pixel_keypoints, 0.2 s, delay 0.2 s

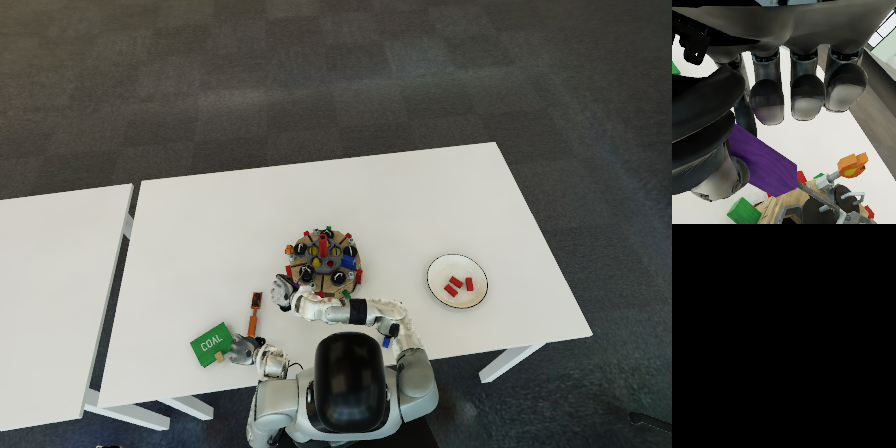R -120 192 1032, 20 13 97, 93 29 -23, 16, tips -11 -82 133, -12 -111 133, 2 -82 86, 16 -84 82, 28 -86 76. L -249 328 1098, -2 -12 99, -99 -16 -4, 38, tips 14 72 137, 12 123 135, 17 82 84, 30 83 78, 44 87 71. Camera 1121, -2 -56 -83

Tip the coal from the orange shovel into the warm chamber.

R440610500452604498458608502t500500500i500500500m500500500r500500500 L410697512407664508424667511t500500500r500500500
